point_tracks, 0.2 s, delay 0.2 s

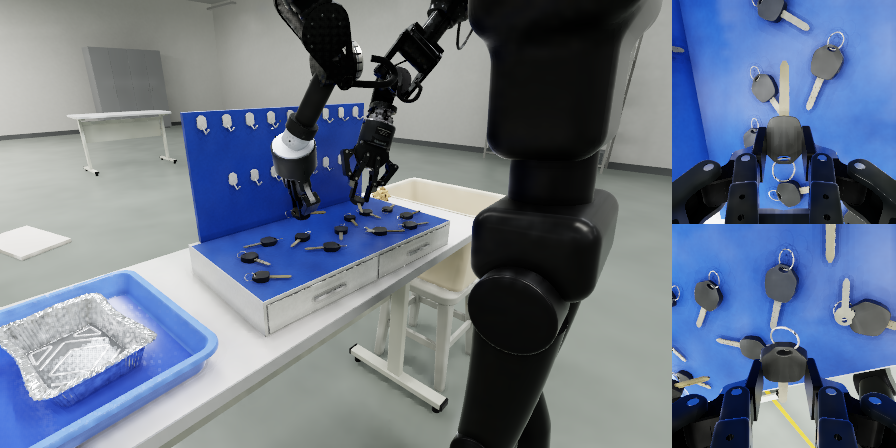R 53 -65 823, -27 96 8, 93 23 29, 32. L -69 -30 728, 1 62 78, 48 69 -55, 29. Camera 410, 0 -93 -36
0: (374.4, 143.0, 0.813)
1: (349.0, 192.1, 0.816)
2: (370.2, 198.0, 0.831)
10: (295.6, 163.6, 0.634)
11: (306.6, 217.1, 0.715)
12: (296.2, 200.6, 0.742)

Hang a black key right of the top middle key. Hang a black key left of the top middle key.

0: (371.0, 134.7, 0.821)
1: (347.4, 183.6, 0.826)
2: (361.7, 188.2, 0.842)
10: (295.2, 152.6, 0.646)
11: (301.9, 203.8, 0.732)
12: (297.2, 191.4, 0.751)
